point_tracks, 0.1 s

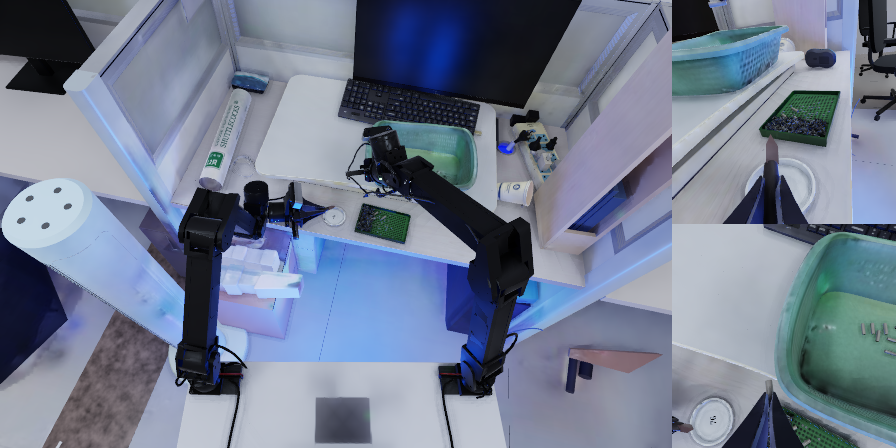R 96 -145 965, -16 -23 96, 98 -13 13, 3. L -43 -38 1047, 98 -6 17, 13 89 -44, 11. Camera 873, 2 -51 -86
0: (386.6, 172.4, 0.850)
1: (368.7, 168.3, 0.964)
2: (377.4, 167.2, 0.967)
10: (277.3, 212.6, 1.026)
11: (321.3, 215.1, 1.040)
12: (320.0, 205.5, 1.053)

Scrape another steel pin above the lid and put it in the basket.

0: (394.2, 164.7, 0.854)
1: (377.8, 162.4, 0.970)
2: (385.4, 162.0, 0.972)
10: (277.3, 212.6, 1.026)
11: (321.0, 213.3, 1.042)
12: (320.2, 207.1, 1.051)
